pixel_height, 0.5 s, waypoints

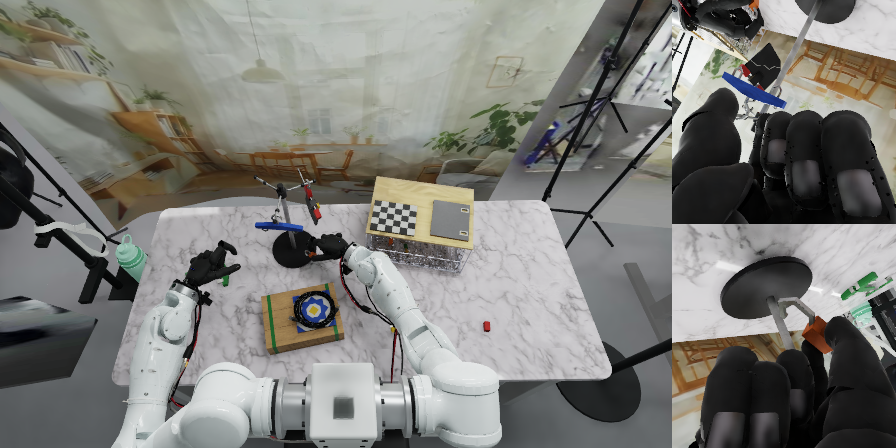R -114 1159 655, -88 43 -21, 26 4 -97, 12, tips 7 -131 190, 20 -143 182, 11 -119 114, 15 -111 103, 21 -115 96. L -318 981 539, 85 42 30, -26 -16 95, 29, tips -31 137 201, -21 164 200, -11 118 119, -7 115 105, 2 117 92. Camera 1290, -2 83 56, 100 3 0

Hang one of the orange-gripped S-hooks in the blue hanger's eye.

R303245184467534546488t499500500i500499501 L236260309500500500499t500500500
